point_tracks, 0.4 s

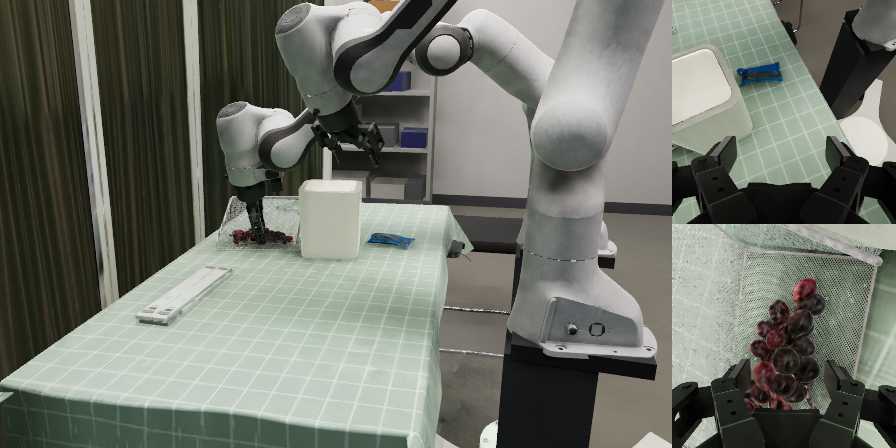R -189 19 1461, 12 82 55, 13 54 -83, 62. L 44 -131 1174, 35 62 70, 83 15 -54, 75. Camera 446, 0 -96 -27
0: (251.1, 190.4, 1.395)
1: (260.4, 222.6, 1.495)
2: (261.0, 240.6, 1.427)
10: (337.3, 114.2, 1.089)
11: (378.4, 161.2, 1.148)
12: (338.5, 156.9, 1.199)

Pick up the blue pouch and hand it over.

0: (251.7, 189.8, 1.393)
1: (260.7, 221.8, 1.494)
2: (261.5, 240.0, 1.427)
10: (337.3, 114.2, 1.089)
11: (378.5, 161.1, 1.148)
12: (338.4, 156.9, 1.200)
